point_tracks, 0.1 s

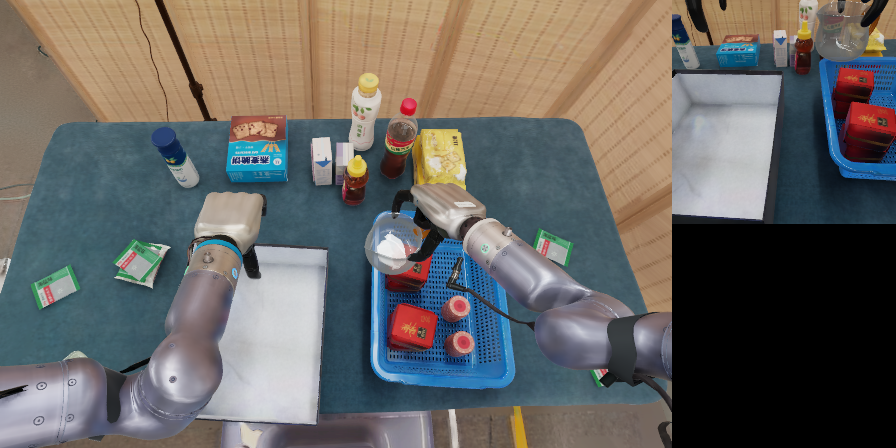R 113 18 641, -63 48 60, -27 -87 41, 71, tips -23 80 127, -36 138 136, -34 80 85, -48 80 71, -62 79 58. L -123 31 618, 16 42 89, 3 -91 42, 95, tips -5 68 139, 7 151 141, 19 78 94, 34 77 79, 51 79 68. Camera 831, 2 -42 -91
0: (465.5, 196.8, 0.568)
1: (414.5, 260.2, 0.622)
2: (395.5, 211.4, 0.660)
3: (-0.023, 0.080, 0.127)
4: (-0.036, 0.138, 0.136)
5: (-0.034, 0.080, 0.085)
6: (-0.048, 0.080, 0.071)
7: (-0.062, 0.079, 0.058)
10: (227.2, 209.3, 0.511)
11: (262.2, 211.2, 0.643)
12: (254.2, 278.6, 0.594)
13: (-0.005, 0.068, 0.139)
14: (0.007, 0.151, 0.141)
15: (0.019, 0.078, 0.094)
16: (0.034, 0.077, 0.079)
17: (0.051, 0.079, 0.068)

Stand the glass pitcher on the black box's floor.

0: (440.7, 202.9, 0.565)
1: (384.4, 250.7, 0.628)
2: (377.1, 225.7, 0.647)
3: (-0.023, 0.079, 0.127)
10: (234.1, 208.4, 0.514)
11: (267.6, 211.5, 0.644)
12: (260.2, 276.9, 0.597)
